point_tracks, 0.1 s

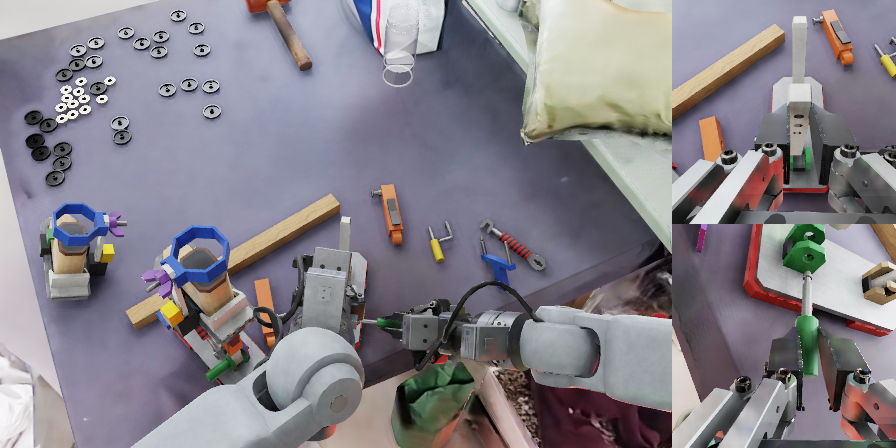R 79 155 1083, -68 1 74, 6 -100 6, 14. L -2 73 976, 8 -28 96, 99 12 -4, 15. Camera 1030, 0 -55 -84
0: (448.3, 332.4, 0.994)
1: (386.3, 335.1, 1.082)
2: (387.6, 313.0, 1.084)
10: (326.9, 310.8, 0.861)
11: (346.7, 278.1, 0.975)
12: (322.1, 274.9, 0.976)

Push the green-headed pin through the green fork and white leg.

0: (448.1, 332.4, 0.994)
1: (386.5, 330.5, 1.082)
2: (387.2, 317.6, 1.083)
10: (327.9, 312.8, 0.861)
11: (342.3, 279.1, 0.976)
12: (328.0, 277.3, 0.977)
